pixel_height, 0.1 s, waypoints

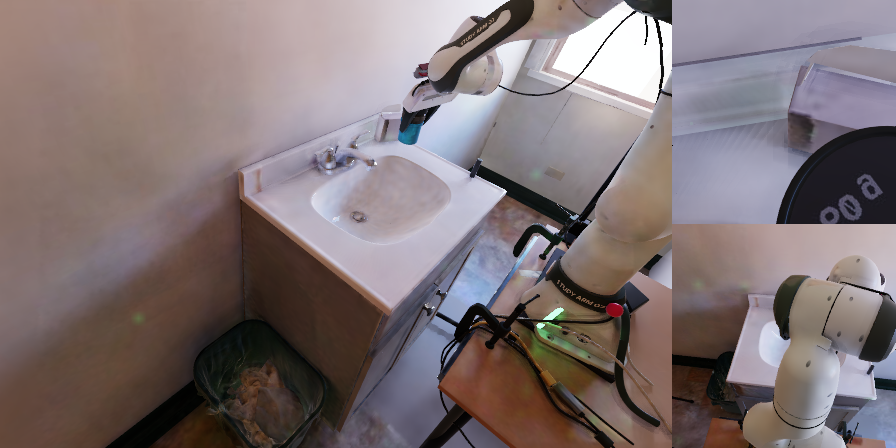R 310 470 1033, -19 95 27, 79 -2 62, 71. Camera 575, 10 66 74, 99 -14 0

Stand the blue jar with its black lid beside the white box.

R408129073506499503489
